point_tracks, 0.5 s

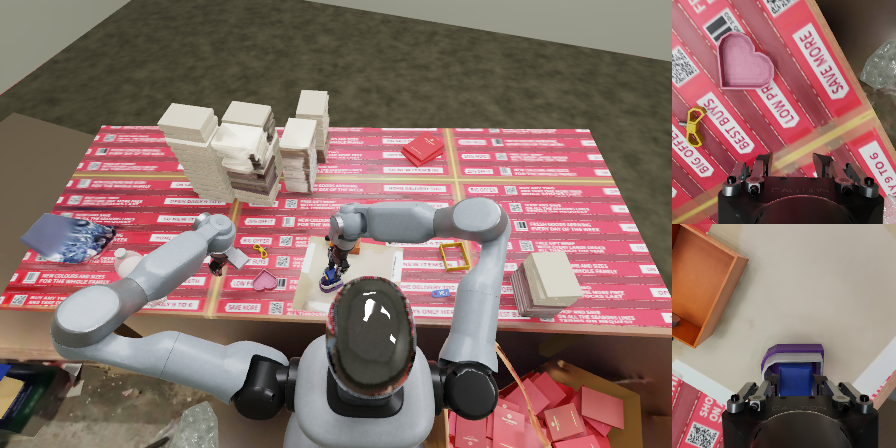R -10 170 1263, -19 63 76, 42 75 -51, 35. L -362 148 1215, -19 42 89, -59 67 -44, 46. Camera 1192, -2 -56 -83
0: (340.0, 254.1, 1.172)
1: (329.8, 267.5, 1.277)
2: (336.7, 280.8, 1.249)
10: (222.5, 256.6, 1.108)
11: (218.2, 276.6, 1.200)
12: (232.8, 261.9, 1.230)

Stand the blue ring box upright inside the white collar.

0: (340.1, 256.8, 1.185)
1: (332.1, 274.1, 1.280)
2: (334.6, 278.8, 1.270)
10: (222.4, 256.6, 1.108)
11: (218.1, 276.7, 1.200)
12: (232.8, 261.8, 1.230)
